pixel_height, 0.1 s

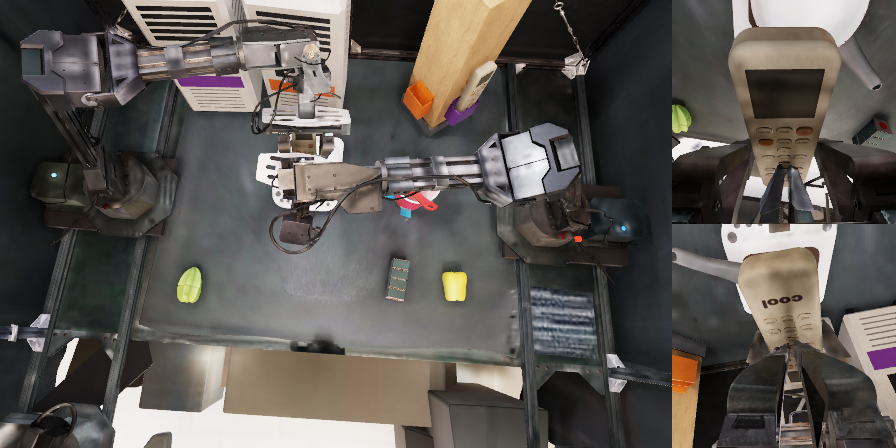R -51 658 281, -6 89 45, -98 -14 15, 0. L -54 681 292, -5 88 -48, 99 10 6, 45. Camera 873, 1 97 26, 100 -1 0

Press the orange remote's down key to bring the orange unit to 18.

R306166221500501500500 L304167189501501501455
